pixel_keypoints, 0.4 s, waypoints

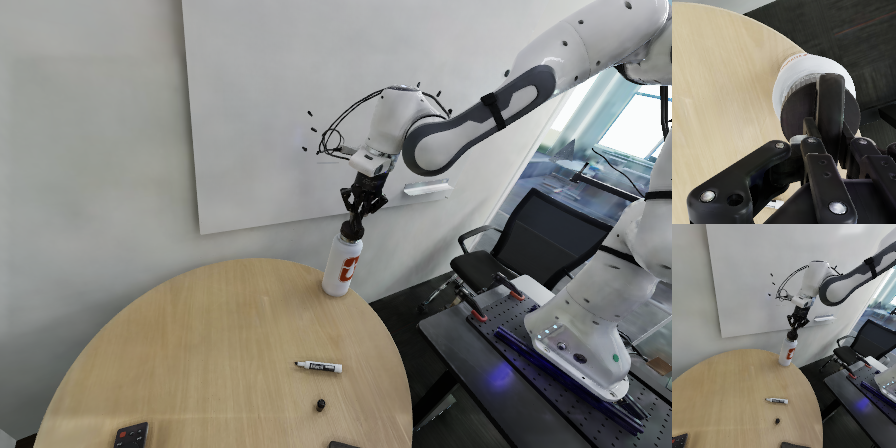R 56 -15 755, -24 77 59, 96 10 26, 17. Camera 671, 21 -81 -54

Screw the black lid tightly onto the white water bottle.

R529449522514500525520501519
